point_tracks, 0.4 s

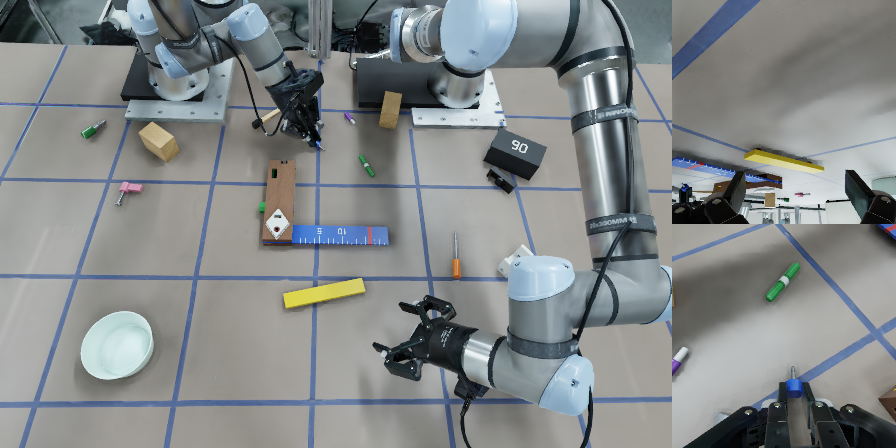R -55 -208 1025, 41 66 63, -48 74 -46, 17. L 95 184 754, -66 -6 75, -57 69 -44, 87. Camera 803, 5 -51 -86
0: (290.4, 98.5, 0.950)
1: (317.6, 134.9, 1.034)
2: (310.1, 144.6, 1.017)
10: (444.5, 344.0, 0.664)
11: (372.4, 349.9, 0.730)
12: (402.8, 302.6, 0.777)

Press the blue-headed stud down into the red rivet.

0: (288.4, 71.7, 0.885)
1: (315.8, 115.1, 0.965)
2: (311.4, 120.5, 0.956)
10: (444.5, 343.9, 0.664)
11: (372.3, 350.0, 0.730)
12: (402.8, 302.5, 0.778)
